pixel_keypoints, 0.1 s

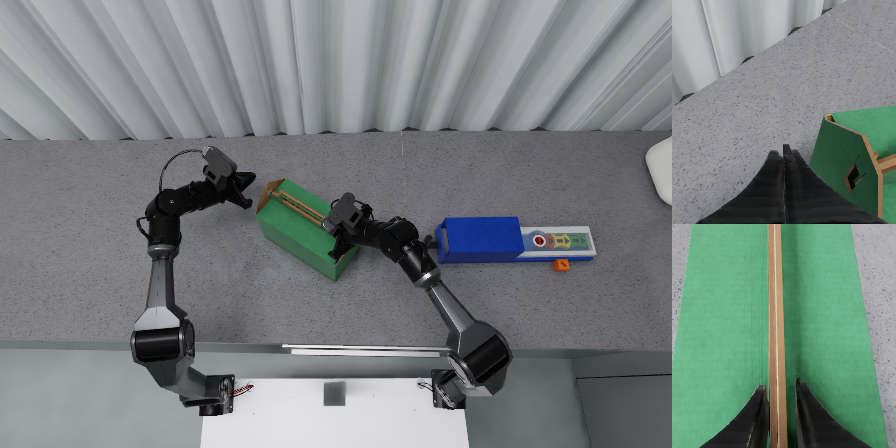R -6 12 943, -54 -5 84, 56 -77 32, 12. L -208 -112 961, 56 -36 75, 74 62 -26, 0. Camera 1056, 0 -38 -92

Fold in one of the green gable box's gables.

R528520504496524505501512504 L380458496422438496416431495
